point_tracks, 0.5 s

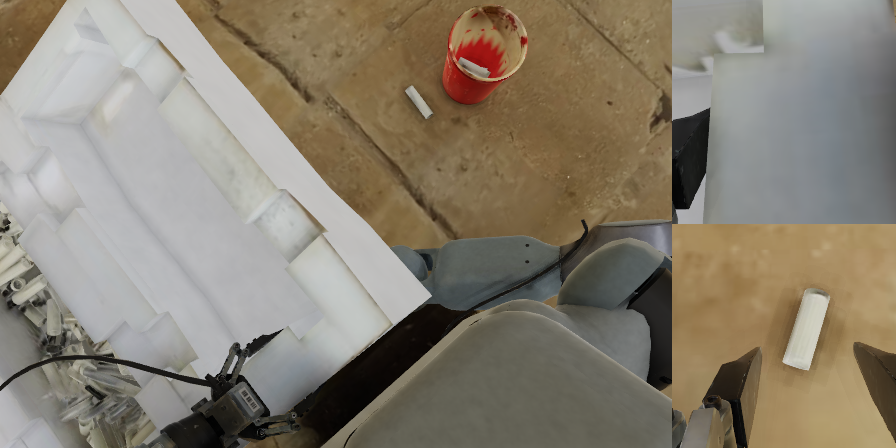R -28 29 1294, -43 -19 88, 66 -74 16, 52. L -42 169 821, 71 -48 52, 62 77 -15, 82. Camera 1331, 0 -22 -98
0: (348.7, 252.3, 1.187)
1: (310.1, 251.9, 1.288)
2: (334.0, 225.2, 1.299)
10: (227.3, 417.3, 0.759)
11: (327.8, 389.9, 0.813)
12: (278.2, 325.7, 0.829)

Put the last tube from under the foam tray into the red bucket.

0: (349.1, 251.4, 1.190)
1: (310.7, 250.9, 1.291)
2: (334.5, 224.5, 1.302)
10: (227.4, 417.3, 0.759)
11: (325.1, 386.3, 0.814)
12: (280.7, 329.0, 0.828)
